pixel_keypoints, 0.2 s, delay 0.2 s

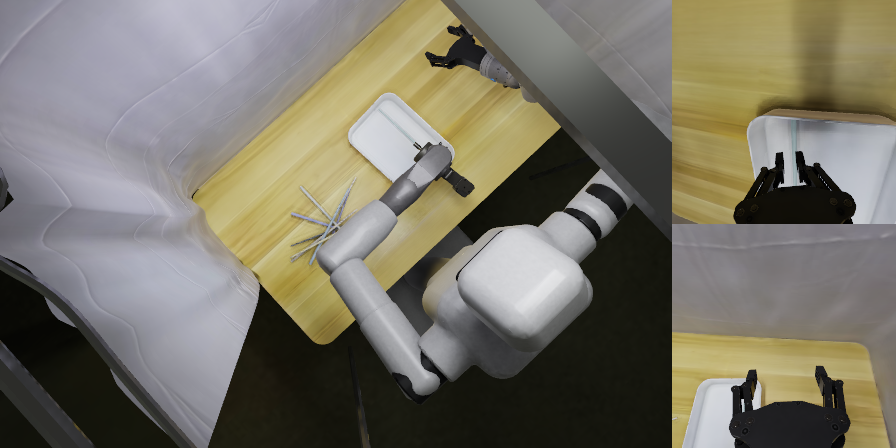R 245 -422 1145, -61 -52 60, 65 -76 1, 72. L 281 -194 1408, 21 -17 96, -64 72 27, 15. Camera 1457, 0 -4 -100

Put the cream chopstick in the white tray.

R644255500591253500617209500 L588416473582422476590402476
